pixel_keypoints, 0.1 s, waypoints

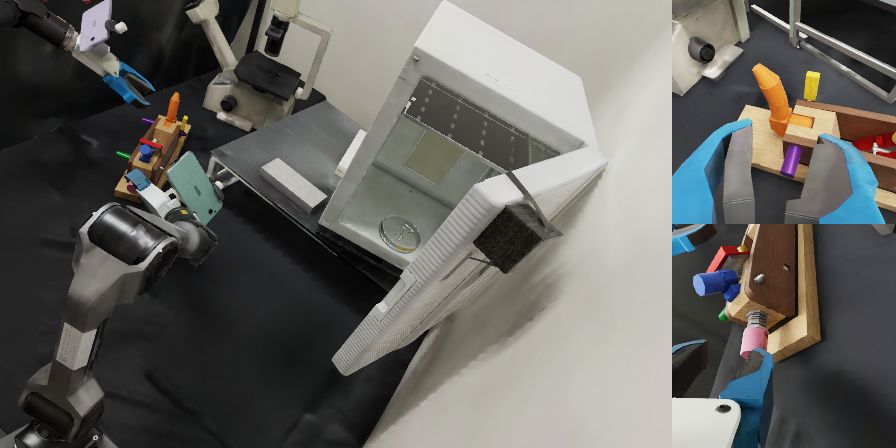R -437 -82 1011, -58 -39 72, 31 71 64, 41. L -480 -321 1158, 59 38 72, 24 77 -60, 45. Camera 867, 37 -66 -66

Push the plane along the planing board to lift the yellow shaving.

R319472502295427502313460506 L268269500312325498313299502
